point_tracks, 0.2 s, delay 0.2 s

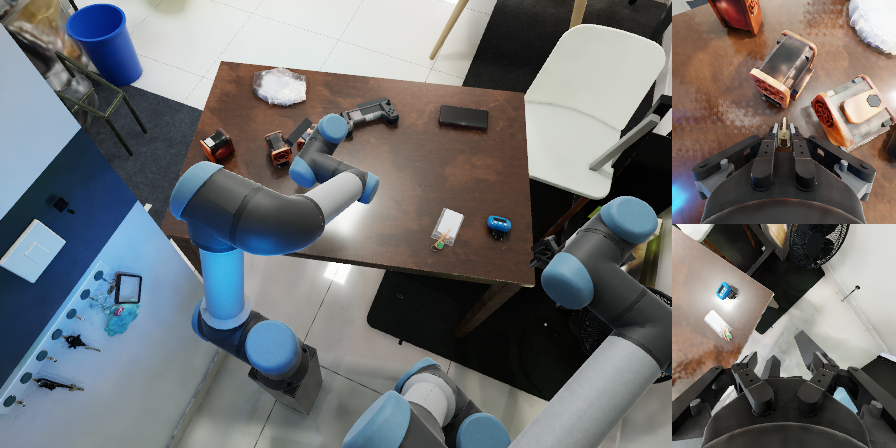R 447 125 935, -2 47 88, 40 82 -42, 85. L -106 -188 1390, -35 19 92, 57 -73 38, 15. Camera 1195, 0 -45 -89
0: (576.0, 261.0, 0.829)
1: (533.1, 262.1, 0.957)
2: (562.9, 305.5, 0.913)
10: (313.8, 150.7, 1.280)
11: (305.4, 160.2, 1.397)
12: (298.7, 167.8, 1.384)

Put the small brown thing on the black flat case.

0: (576.0, 261.1, 0.829)
1: (533.0, 262.1, 0.957)
2: (562.8, 305.5, 0.913)
10: (327.1, 127.4, 1.210)
11: (316.7, 140.3, 1.325)
12: (312.3, 144.5, 1.318)
